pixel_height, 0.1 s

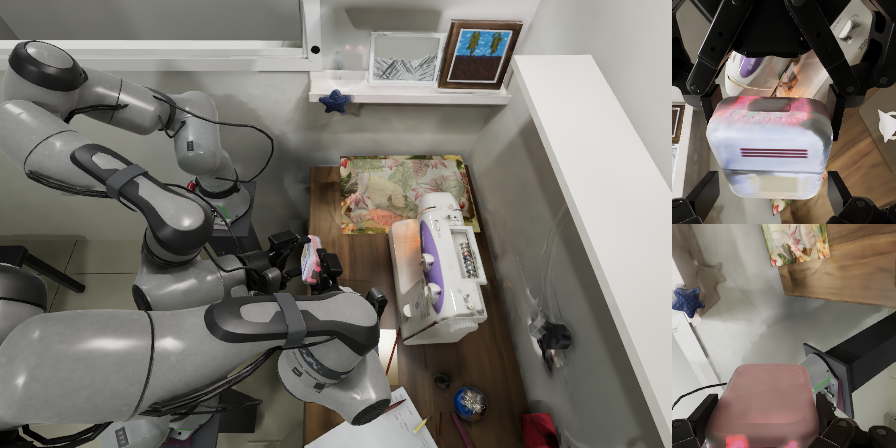R -43 757 331, -28 41 87, -25 84 -48, 81. L -72 762 359, 73 49 48, -25 84 -48, 88. Camera 1064, 0 86 50, 100 0 0

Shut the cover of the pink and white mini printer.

R319264307499499500460
